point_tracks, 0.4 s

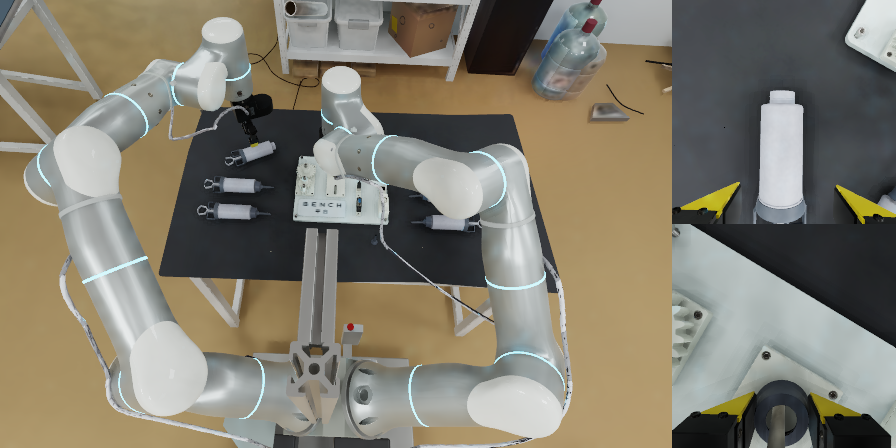R 2 -177 1253, -3 49 87, 88 -40 25, 32. L -275 -278 1221, -3 49 87, 42 79 -44, 58. Camera 1034, 3 -49 -87
0: (337.9, 145.9, 1.149)
1: (329.7, 173.2, 1.247)
2: (343.6, 167.5, 1.260)
10: (243.5, 109.2, 1.117)
11: (254.3, 146.0, 1.204)
12: (246.4, 129.2, 1.238)

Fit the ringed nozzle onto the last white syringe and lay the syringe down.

0: (338.4, 136.7, 1.111)
1: (331.6, 164.9, 1.210)
2: (342.7, 160.5, 1.221)
10: (245.0, 110.7, 1.132)
11: (255.8, 147.0, 1.219)
12: (247.5, 130.4, 1.253)
